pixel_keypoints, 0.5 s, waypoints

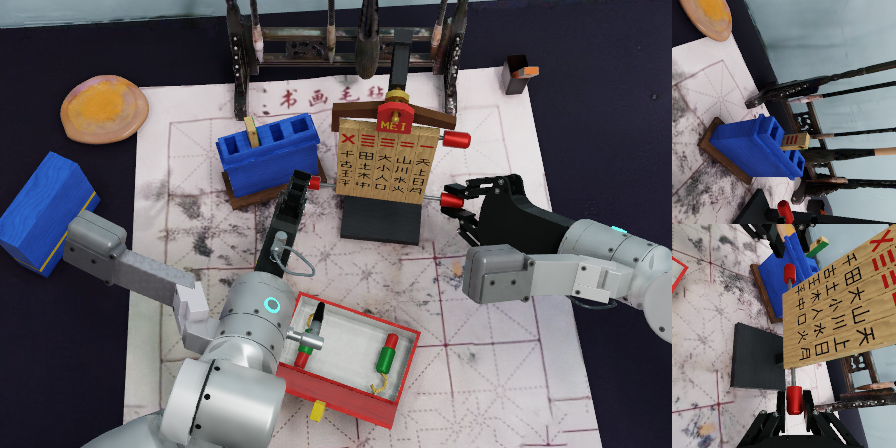R 124 -24 790, -66 -33 68, 10 -93 -35, 15. L -39 -31 758, 17 -65 74, 26 -69 -67, 23. Camera 808, 0 -41 -91

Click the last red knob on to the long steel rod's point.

R718525500618479497621452504 L417593496481434467456463478
